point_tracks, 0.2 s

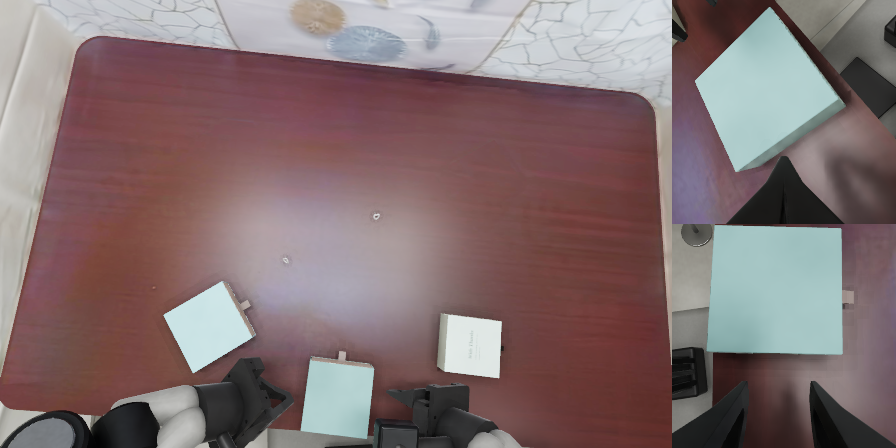R 78 246 496, -58 8 81, 11 -98 18, 35. L -67 231 492, 63 23 75, -60 75 27, 0. Camera 590, 4 -18 -98
0: (473.8, 444.4, 0.398)
1: (392.8, 431.2, 0.491)
2: (396.2, 386.8, 0.501)
10: (204.7, 413.0, 0.402)
11: (281.2, 403.7, 0.495)
12: (289.7, 394.2, 0.489)

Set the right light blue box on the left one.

0: (467.4, 442.0, 0.408)
1: (389.5, 429.1, 0.501)
2: (393.2, 385.0, 0.511)
10: (209.8, 409.6, 0.413)
11: (283.8, 401.2, 0.506)
12: (292.1, 391.9, 0.500)
